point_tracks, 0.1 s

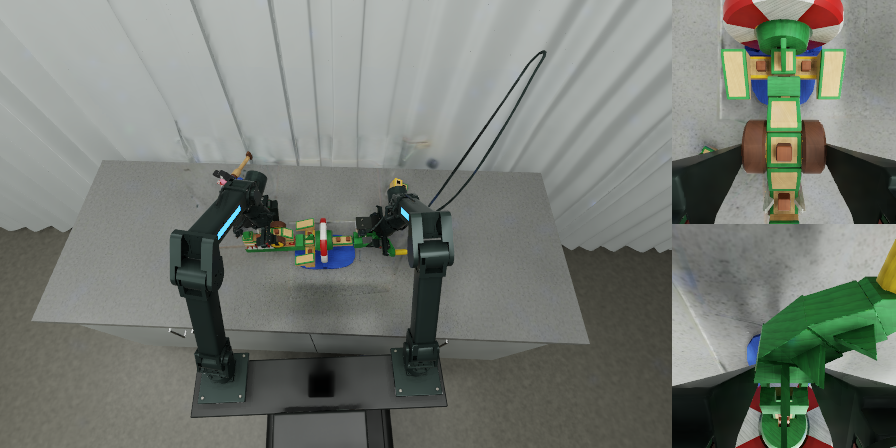R 110 52 1151, -49 43 76, 4 88 -47, 44. L -185 23 1068, 27 44 86, 4 88 -47, 71. Camera 1137, -1 -46 -89
0: (390.8, 224.0, 1.060)
1: (368.1, 230.9, 1.166)
2: (369.8, 248.1, 1.136)
10: (258.5, 213.4, 0.966)
11: (275.9, 244.8, 1.047)
12: (277.0, 218.5, 1.090)

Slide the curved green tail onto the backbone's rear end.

0: (389.8, 223.9, 1.061)
1: (367.3, 233.1, 1.162)
2: (368.5, 245.4, 1.141)
10: (258.4, 213.4, 0.966)
11: (275.9, 242.6, 1.050)
12: (276.8, 220.6, 1.086)
